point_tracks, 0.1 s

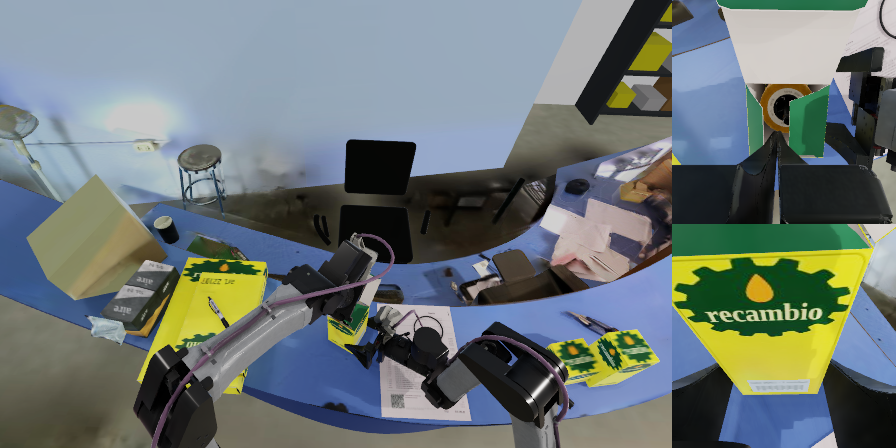R 51 275 879, -85 -33 41, 52 -63 58, 74. L 18 191 795, 27 19 94, 86 40 -33, 0. Camera 885, 1 -66 -75
0: (400.3, 356.8, 0.830)
1: (346.7, 349.0, 0.852)
2: (365.1, 318.9, 0.906)
10: (328.6, 309.9, 0.681)
11: (347.6, 310.0, 0.791)
12: (340.0, 305.8, 0.798)

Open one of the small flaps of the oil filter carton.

0: (400.2, 356.6, 0.829)
1: (350.7, 341.8, 0.862)
2: (361.3, 324.5, 0.893)
10: (317.1, 305.5, 0.680)
11: (338.8, 305.8, 0.789)
12: (331.3, 301.6, 0.796)
